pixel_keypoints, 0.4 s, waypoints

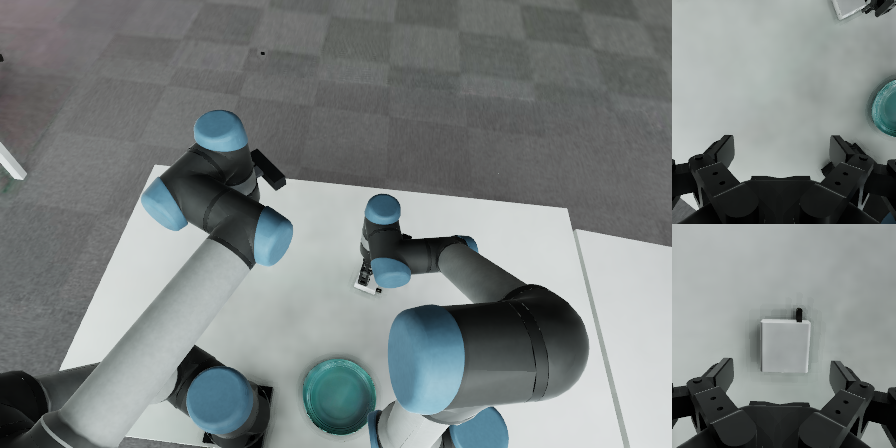R 94 124 1121, -3 55 84, -39 77 -51, 85. L -184 8 874, -1 54 84, 65 64 -40, 85. Camera 1089, 3 -54 -84

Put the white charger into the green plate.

R537554545539561540526606542 L405456500
